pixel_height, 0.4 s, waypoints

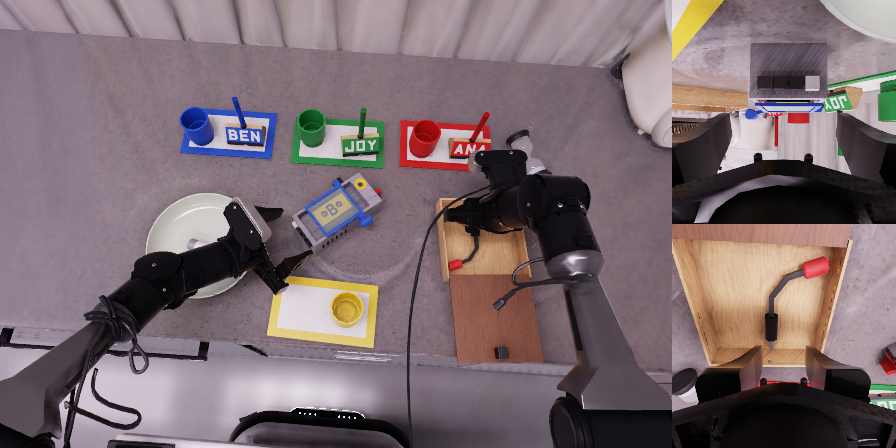R 250 681 269, -5 96 26, -100 -3 -6, 41. L -73 682 238, 71 51 48, -56 1 83, 85. Camera 762, 1 94 35, 100 -1 0

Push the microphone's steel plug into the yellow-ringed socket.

R482223058491506497494 L288235079501497500501
